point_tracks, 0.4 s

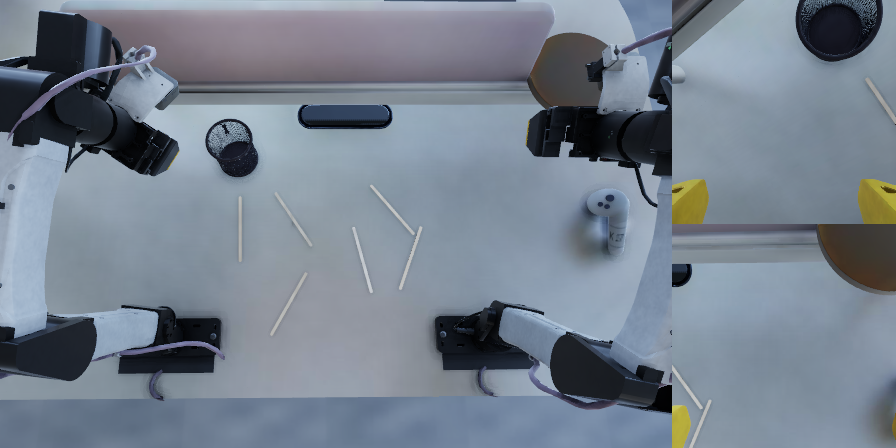R 339 -131 594, -2 -26 97, 100 -1 2, 94. L -292 -130 630, -2 -6 100, 83 55 5, 68. Camera 846, 1 -26 -97
0: (634.3, 136.6, 0.479)
1: (534.6, 131.9, 0.593)
2: (613.6, 131.8, 0.596)
10: (99.1, 123.8, 0.510)
11: (167.4, 154.4, 0.632)
12: (117.4, 121.4, 0.628)

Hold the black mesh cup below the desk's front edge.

10: (176.9, 117.9, 0.566)
11: (192.9, 159.1, 0.682)
12: (182.6, 124.1, 0.683)
